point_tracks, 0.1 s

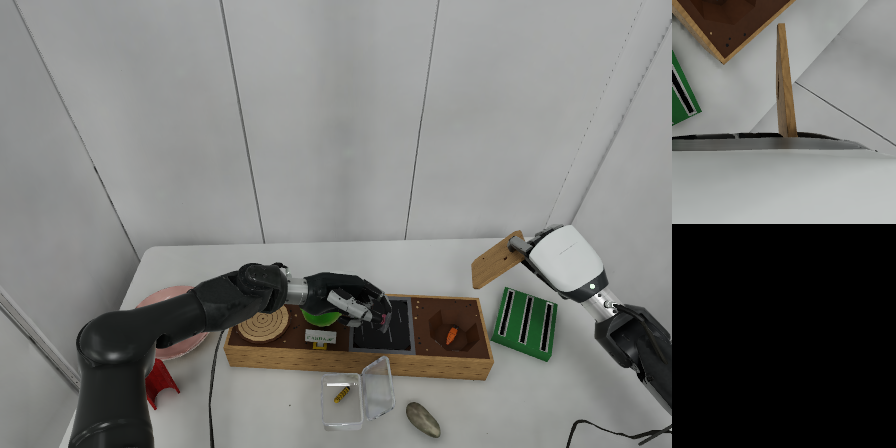R 346 53 781, -33 8 94, -68 -71 -18, 6, tips -55 143 168, -52 170 164, -41 122 106, -58 127 97, -85 124 93. L 83 164 718, 70 48 -53, 67 -19 72, 13, tips -6 136 182, -6 169 178, 5 124 115, 24 129 113, 45 130 116. Camera 834, -1 -74 -68
0: (572.2, 250.2, 0.668)
1: (521.4, 256.4, 0.783)
2: (513.3, 247.0, 0.779)
3: (-0.055, 0.143, 0.168)
4: (-0.052, 0.170, 0.164)
5: (-0.041, 0.122, 0.106)
6: (-0.058, 0.127, 0.097)
7: (-0.085, 0.124, 0.093)
10: (335.7, 279.8, 0.782)
11: (389.0, 314.2, 0.730)
12: (377.9, 320.8, 0.706)
13: (-0.006, 0.136, 0.182)
14: (-0.006, 0.169, 0.178)
15: (0.005, 0.124, 0.115)
16: (0.024, 0.129, 0.113)
17: (0.045, 0.130, 0.116)

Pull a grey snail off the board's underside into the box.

0: (566.4, 255.4, 0.679)
1: (524.4, 260.7, 0.797)
2: (516.9, 254.4, 0.795)
10: (333.5, 278.0, 0.770)
11: (381.1, 322.4, 0.724)
12: (372.7, 327.5, 0.707)
13: (-0.006, 0.135, 0.183)
